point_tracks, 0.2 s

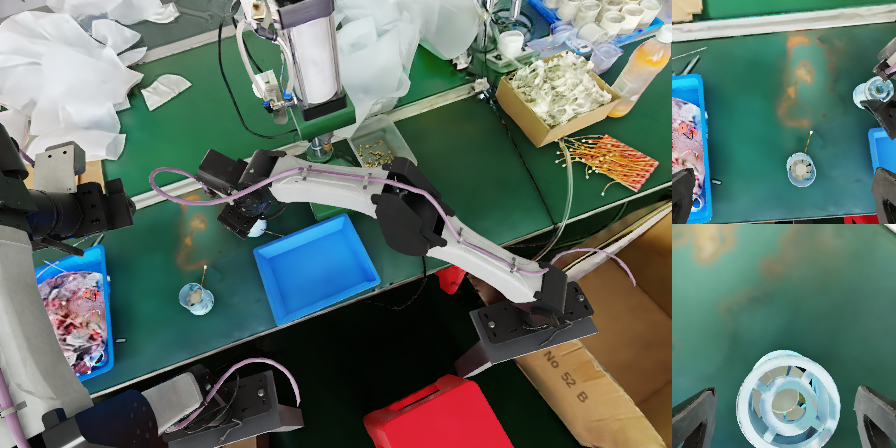R -196 -25 871, -30 19 93, 53 -78 33, 70. L -360 -13 608, -5 -2 100, 96 -26 4, 90. Camera 809, -10 -45 -89
0: (252.0, 198.9, 0.759)
1: (233.4, 228.8, 0.856)
2: (258.3, 196.7, 0.886)
10: (45.9, 214.6, 0.488)
11: (134.8, 205.9, 0.610)
12: (63.7, 224.6, 0.606)

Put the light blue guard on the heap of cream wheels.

0: (252.0, 197.3, 0.756)
1: (232.8, 227.4, 0.853)
2: (257.7, 195.2, 0.883)
10: (45.8, 214.6, 0.488)
11: (134.8, 205.9, 0.610)
12: (63.7, 224.7, 0.605)
